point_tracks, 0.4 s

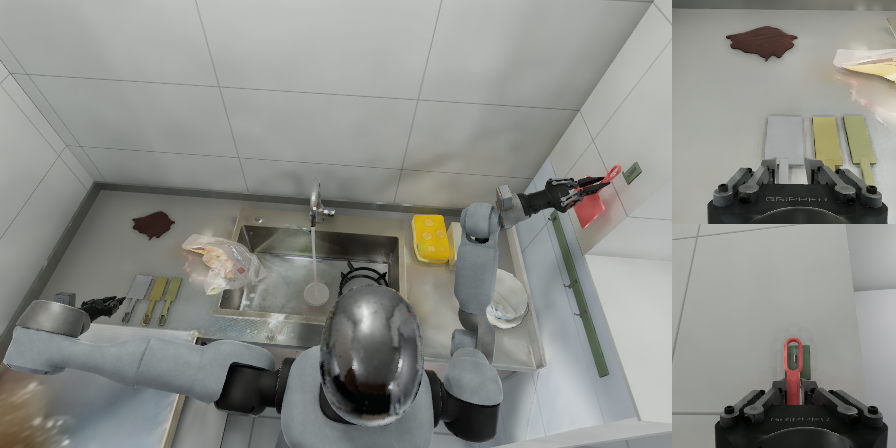R 644 -103 895, 89 -31 -33, 7 82 -57, 14. L -702 239 1202, 5 -13 99, 100 8 -4, 29. Camera 1443, 2 -57 -82
0: (549.8, 197.7, 0.934)
1: (600.4, 175.9, 0.905)
2: (607.2, 186.5, 0.885)
10: (92.9, 311.6, 1.083)
11: (126.0, 298.7, 1.201)
12: (111.3, 297.4, 1.203)

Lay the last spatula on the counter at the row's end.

0: (546.2, 197.7, 0.935)
1: (597.9, 177.6, 0.901)
2: (601.9, 183.9, 0.890)
10: (90.7, 311.1, 1.072)
11: (124.5, 298.1, 1.189)
12: (109.6, 296.8, 1.191)
